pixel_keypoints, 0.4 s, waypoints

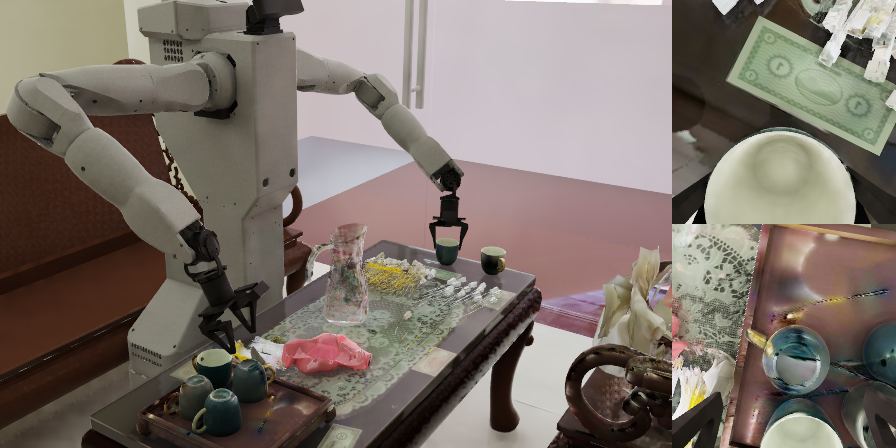R -196 237 1503, 39 90 20, -36 36 -86, 89. L 352 70 2294, -6 100 -7, -99 -5 12, 75. Camera 912, 0 -94 -34

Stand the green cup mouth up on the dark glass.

R378598499414656500387696495 L613479501603534500620535502
